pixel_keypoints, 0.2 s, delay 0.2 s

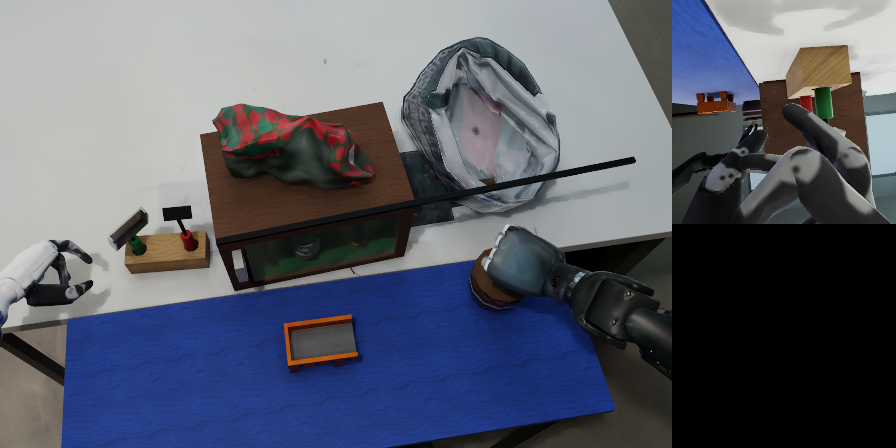R 256 66 936, -7 45 89, -91 -40 12, 18, tips -74 90 151, -80 132 160, -83 101 130, -110 121 131, -97 103 84. L -377 74 950, 89 0 46, -19 -91 37, 28, tips 65 97 154, 69 147 160, 74 111 130, 101 133 132, 88 112 84. Camera 957, 0 -46 -89

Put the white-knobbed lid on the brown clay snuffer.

R697516508675570508662562506t500500500i500500500m500500500 L166577500254548501255596499t500500500i500499500m500500500
